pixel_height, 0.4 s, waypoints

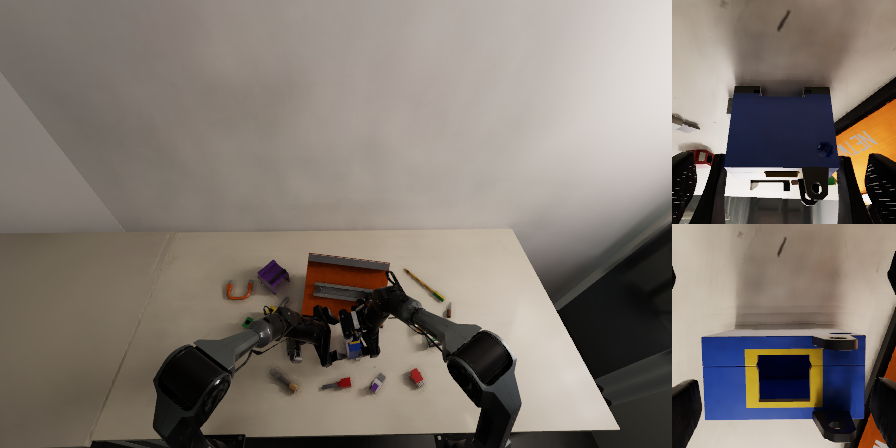R 86 867 335, -25 97 -6, -19 2 98, 97. L 23 846 323, 65 75 12, -19 1 98, 97. Camera 926, 2 74 67, 100 -2 0

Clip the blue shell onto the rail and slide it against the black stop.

R358337058500500500445 L340340069500500500501
